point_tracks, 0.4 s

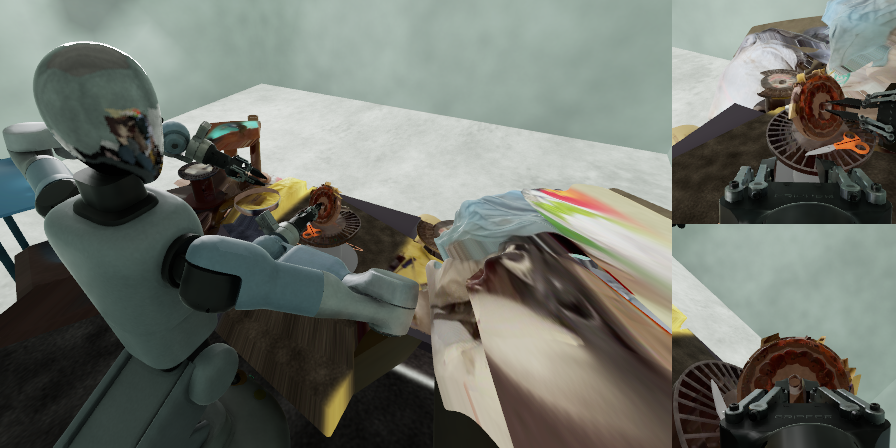R -56 -58 1191, 41 -46 79, 70 -39 -59, 15. L -236 -141 1225, 87 42 28, -2 58 -81, 42. Camera 841, 0 -81 -58
0: (299.7, 222.8, 1.096)
1: (314.6, 207.8, 1.201)
2: (322.0, 203.1, 1.180)
10: (228.1, 163.5, 1.192)
11: (261.4, 185.3, 1.200)
12: (264.8, 176.0, 1.250)

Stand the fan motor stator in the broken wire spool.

0: (299.3, 216.4, 1.083)
1: (316.0, 200.7, 1.183)
2: (320.3, 198.0, 1.171)
